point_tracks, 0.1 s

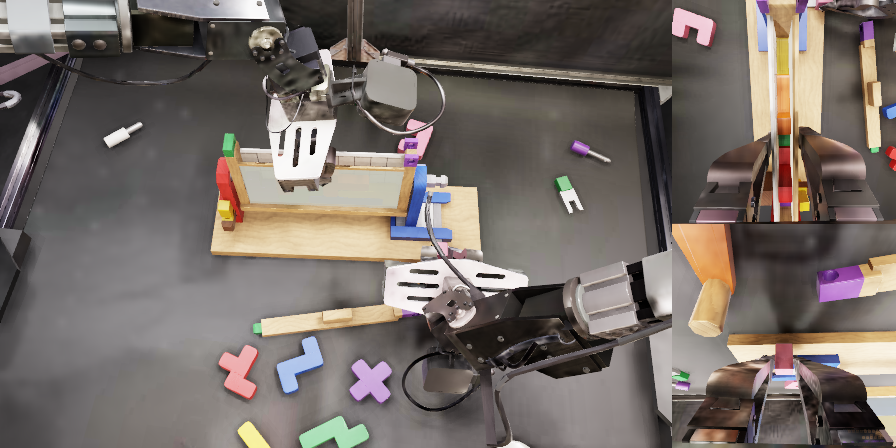R 127 38 717, 2 -25 97, -100 -5 1, 16. L -17 -64 657, 17 44 88, -6 90 -43, 19. Camera 699, -1 -43 -90
0: (458.6, 289.9, 0.601)
1: (455.4, 255.6, 0.717)
2: (426.2, 254.1, 0.717)
10: (296.1, 99.5, 0.551)
11: (319.1, 181.8, 0.649)
12: (321.7, 151.9, 0.665)

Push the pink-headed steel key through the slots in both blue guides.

0: (458.2, 278.3, 0.605)
1: (449.1, 245.4, 0.721)
2: (432.7, 244.4, 0.721)
10: (296.2, 105.9, 0.560)
11: (316.7, 179.5, 0.662)
12: (318.1, 164.4, 0.671)
